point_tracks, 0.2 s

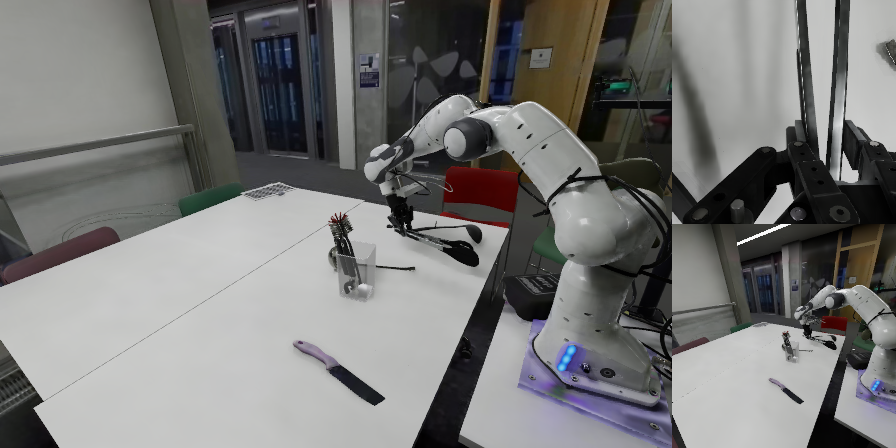R 278 31 1270, 34 93 11, -74 34 -58, 31. Camera 657, -5 -91 -41
0: (397.3, 203.1, 1.257)
1: (411.0, 229.7, 1.285)
2: (403.0, 234.3, 1.256)

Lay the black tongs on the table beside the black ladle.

0: (397.7, 210.3, 1.280)
1: (409.6, 237.6, 1.295)
2: (406.6, 239.4, 1.282)
